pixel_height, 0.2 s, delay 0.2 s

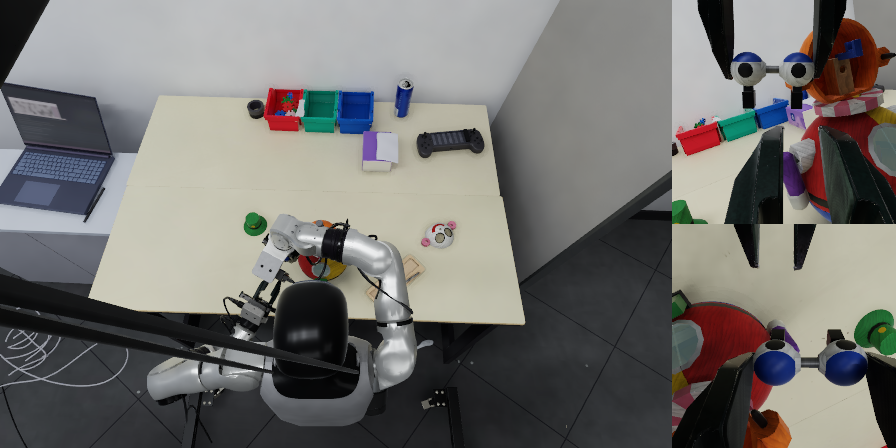R -148 857 374, -21 97 12, -87 -24 43, 53. L -164 898 328, 48 -28 83, 87 24 -43, 18. Camera 1058, -2 88 47, 100 2 0

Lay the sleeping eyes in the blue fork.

R283252212503497497459 L277277162499504498539
